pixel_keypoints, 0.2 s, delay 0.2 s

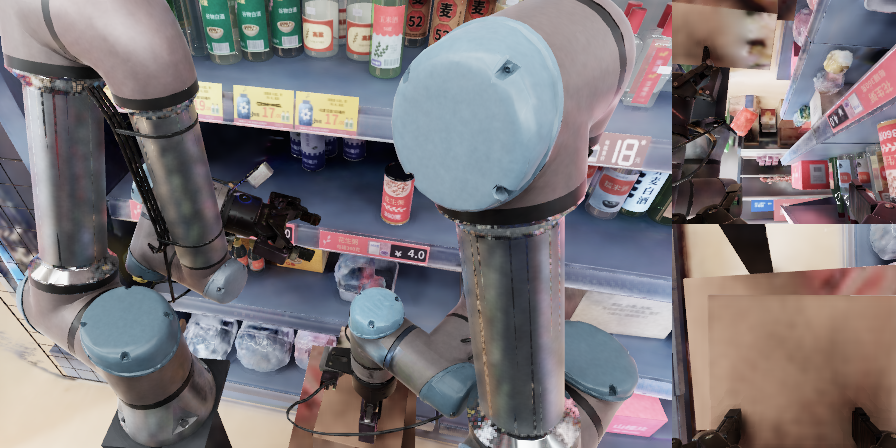R 70 349 826, 5 74 67, 23 -66 72, 88. L -34 25 812, 94 31 16, 9 -67 74, 88. Camera 373, 0 -74 -67

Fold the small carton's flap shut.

R539723484533815488543735484 L418490500485493497478551502
